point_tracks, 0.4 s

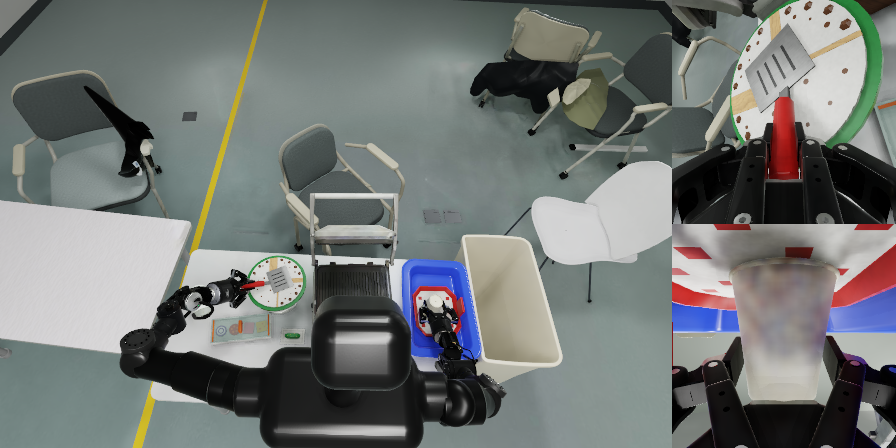R 380 306 1437, 1 -54 84, -100 -3 -1, 67. L -305 218 1325, 52 -3 85, -6 100 8, 21. Camera 1423, 2 -55 -84
0: (440.8, 326.5, 1.336)
1: (444.8, 302.9, 1.437)
2: (422.5, 302.4, 1.437)
10: (224.8, 291.1, 1.222)
11: (250.6, 290.5, 1.326)
12: (251.1, 279.2, 1.323)

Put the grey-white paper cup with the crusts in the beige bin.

0: (441.1, 326.2, 1.336)
1: (444.9, 302.6, 1.437)
2: (422.8, 302.1, 1.436)
10: (224.8, 291.1, 1.222)
11: (250.7, 287.6, 1.325)
12: (251.0, 282.1, 1.324)
